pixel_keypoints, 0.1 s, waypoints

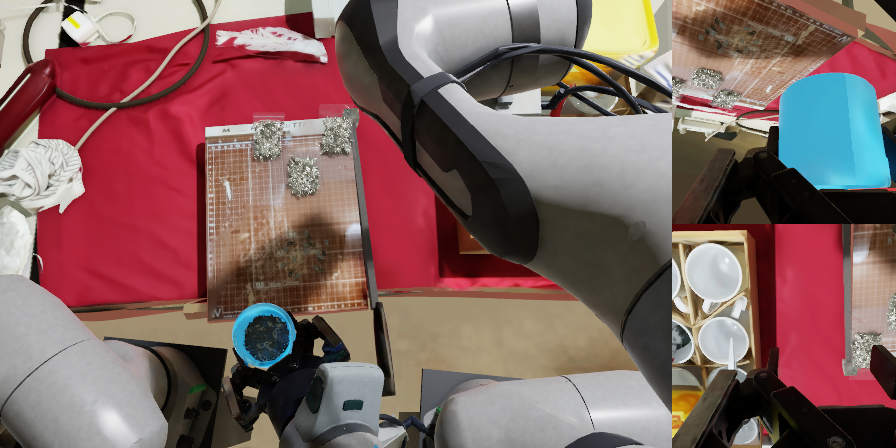R 116 -137 707, 2 34 94, -100 4 1, 70. L -86 136 688, -42 -40 82, -83 54 -16, 72. Camera 907, 0 -32 -95

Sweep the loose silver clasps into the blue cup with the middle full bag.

R547251579573348558510352555 L476777600427702593460673583
